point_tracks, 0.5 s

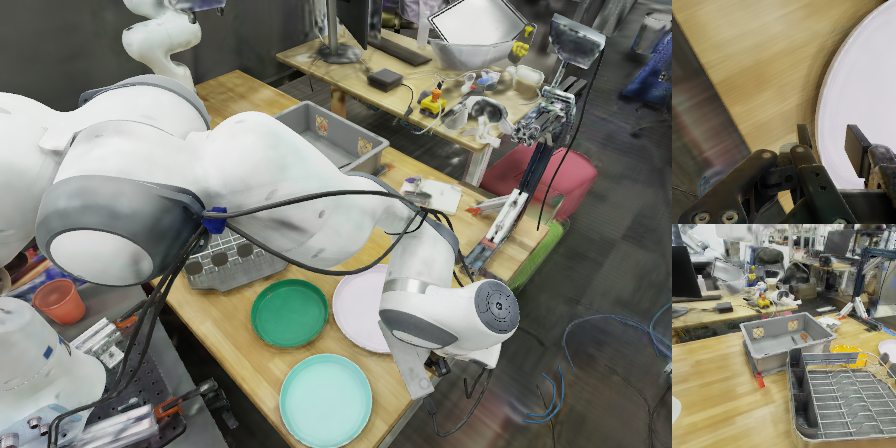R 161 251 810, -14 43 89, -36 -86 36, 32. Camera 822, 0 -70 -71
0: (435.7, 335.7, 0.703)
1: (419.8, 358.4, 0.801)
2: (408.8, 333.7, 0.820)

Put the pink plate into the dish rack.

0: (439.2, 335.4, 0.704)
1: (422.7, 357.1, 0.803)
2: (411.4, 332.7, 0.821)
